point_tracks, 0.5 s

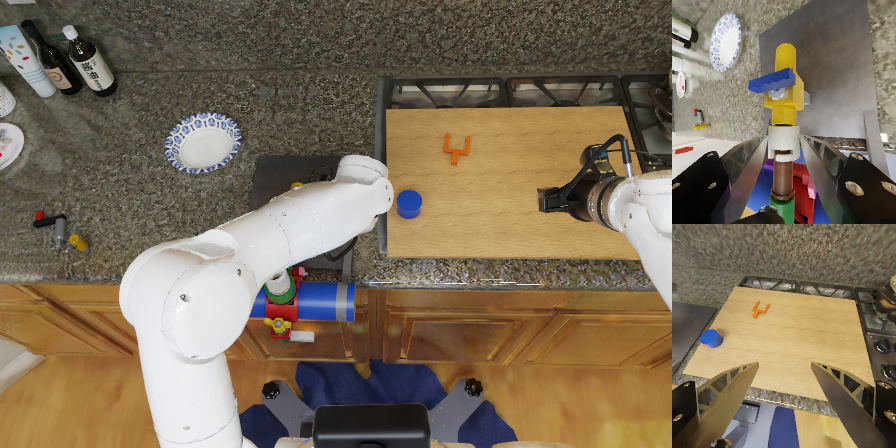R 397 -57 905, -3 -15 99, 99 -15 0, 63. L -90 18 1039, -39 18 90, 89 34 31, 41. Camera 1031, -7 -48 -87
0: (597.9, 198.8, 0.786)
1: (538.5, 195.1, 0.905)
2: (585.3, 188.2, 0.905)
10: (312.4, 221.6, 0.930)
11: (305.4, 237.8, 1.048)
12: (277.7, 227.8, 1.029)

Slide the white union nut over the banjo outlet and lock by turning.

0: (597.9, 198.9, 0.786)
1: (538.5, 195.2, 0.905)
2: (585.2, 188.3, 0.905)
10: (314.3, 224.9, 0.928)
11: (295.7, 237.7, 1.038)
12: (286.8, 234.2, 1.031)
